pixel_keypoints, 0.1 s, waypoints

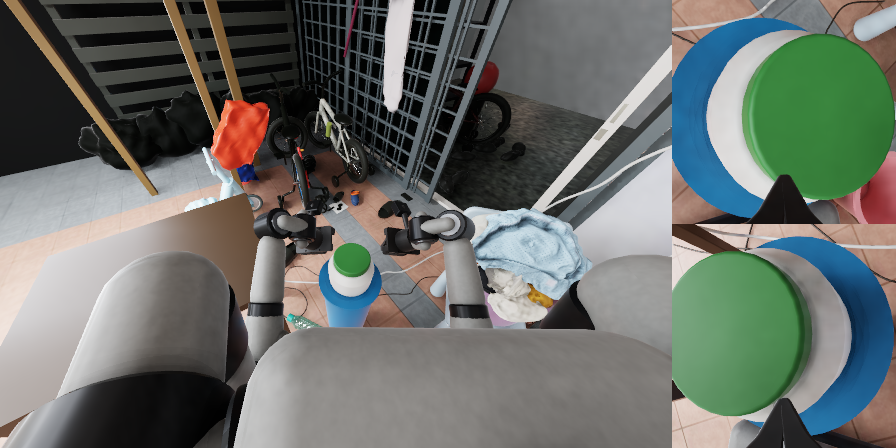R 139 68 663, -41 27 87, 91 12 39, 0. L -23 64 662, 40 27 87, 91 -11 -39, 0. Base. Camera 1246, 0 -69 -73

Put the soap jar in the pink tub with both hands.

R573519509543531508549532508 L473519506496529508490530508
